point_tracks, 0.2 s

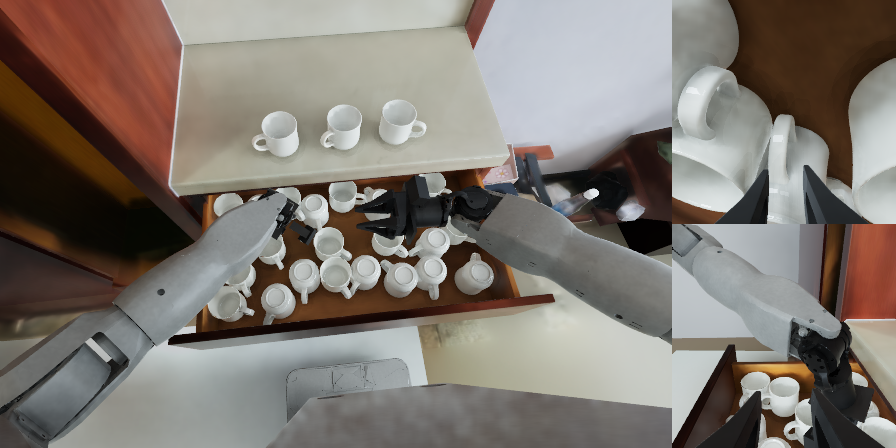R 49 -12 629, -100 8 -4, -9 -91 41, 30. L -158 -14 898, -15 8 99, -52 84 -14, 21. Base. Head -6 66. Camera 897, 0 -40 -92
0: (424.5, 212.3, 0.633)
1: (363.7, 229.7, 0.619)
2: (360.4, 205.8, 0.639)
10: (276.4, 214.0, 0.779)
11: (273.6, 225.2, 0.895)
12: (281.9, 212.5, 0.901)
base: (0.000, 0.000, 0.000)
head: (-0.099, 1.153)

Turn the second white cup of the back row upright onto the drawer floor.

0: (424.5, 212.4, 0.633)
1: (363.8, 230.1, 0.618)
2: (360.4, 205.5, 0.639)
10: (276.4, 214.4, 0.781)
11: (273.5, 225.7, 0.897)
12: (282.0, 212.6, 0.903)
base: (0.000, 0.000, 0.001)
head: (-0.099, 1.156)
